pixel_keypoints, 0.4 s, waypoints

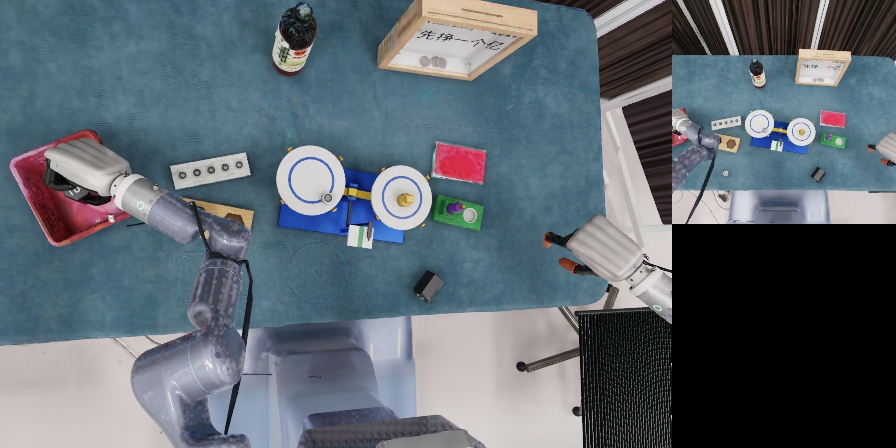R 417 55 872, -42 23 88, -69 -71 -14, 34, tips -14 95 124, -27 129 139, -29 76 89, -43 78 74, -58 79 61. L -427 -61 765, -53 27 80, -58 -80 -11, 40, tips 7 91 125, 26 125 144, 23 80 76, 40 82 68, 57 81 60. Camera 894, 25 -5 -97

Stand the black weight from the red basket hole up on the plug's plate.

R778525500728559500708526499i500500500 L248401473238437480246451474t500499501
